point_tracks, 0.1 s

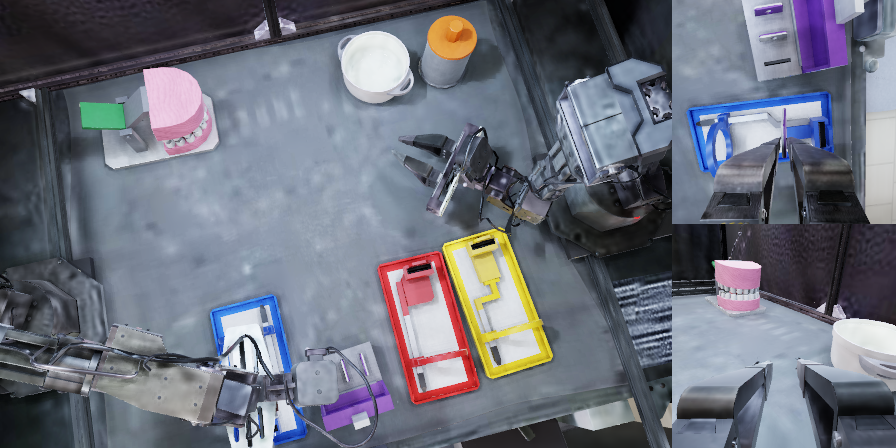R 107 -125 874, -88 -43 21, 46 -88 15, 17. L -93 224 724, 18 27 95, 14 95 -30, 3. Camera 887, -1 -24 -97
0: (470.5, 177.5, 0.849)
1: (396.6, 157.0, 0.871)
2: (406.6, 137.6, 0.876)
10: (235.1, 392.6, 0.611)
11: (267.7, 399.0, 0.721)
12: (266.0, 381.5, 0.728)

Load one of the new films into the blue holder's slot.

0: (470.5, 177.4, 0.849)
1: (396.5, 157.1, 0.871)
2: (406.7, 137.3, 0.876)
10: (238.3, 418.2, 0.608)
11: (265.0, 417.5, 0.721)
12: (262.8, 402.1, 0.726)
